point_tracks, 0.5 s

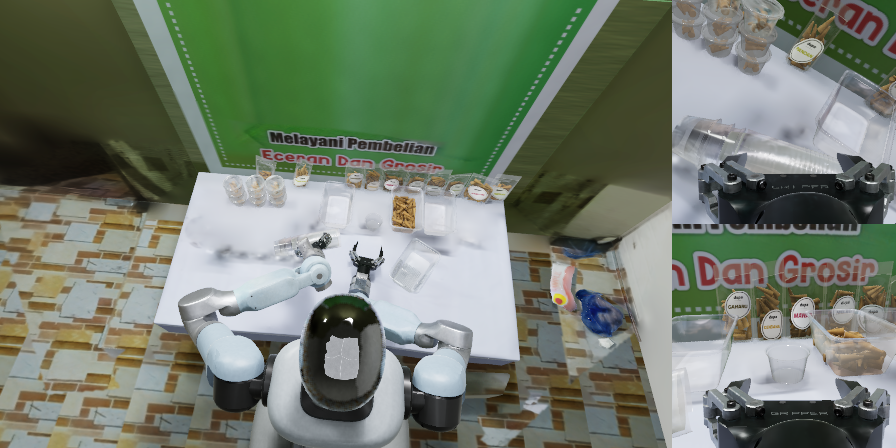R 133 79 1563, 23 -71 67, 97 22 -10, 92. L -89 56 1494, -9 -30 95, 89 -46 -6, 97. Camera 1477, 2 -47 -88
0: (364.2, 267.7, 1.482)
1: (355.8, 240.8, 1.568)
2: (383.6, 247.1, 1.557)
10: (313.7, 250.5, 1.381)
11: (326.2, 231.8, 1.491)
12: (298.8, 245.8, 1.498)

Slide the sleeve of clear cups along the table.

0: (364.3, 267.8, 1.482)
1: (355.8, 240.8, 1.568)
2: (383.6, 247.1, 1.557)
10: (310.6, 240.5, 1.374)
11: (319.7, 224.8, 1.494)
12: (298.2, 247.5, 1.492)
